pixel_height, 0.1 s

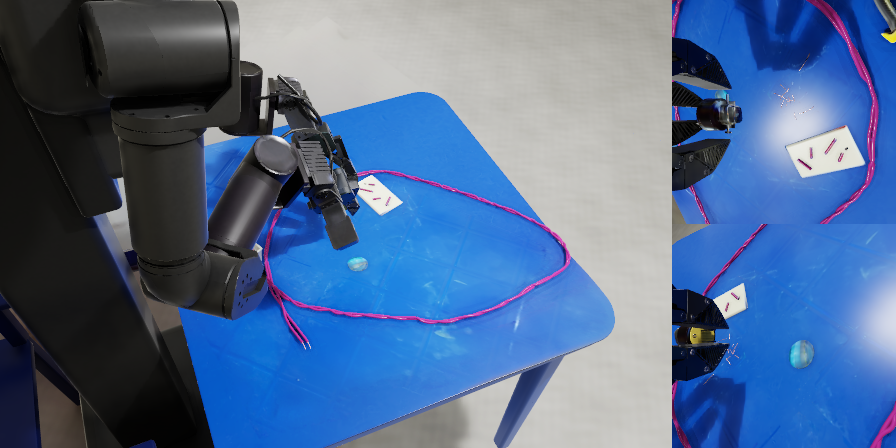R 20 928 802, 23 88 41, -91 34 -23, 15. L 7 922 840, 39 89 -22, 91 -34 23, 54. Camera 1040, 0 77 64, 100 0 0

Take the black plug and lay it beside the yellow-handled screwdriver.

R345211111500500500485 L341197113500500500501
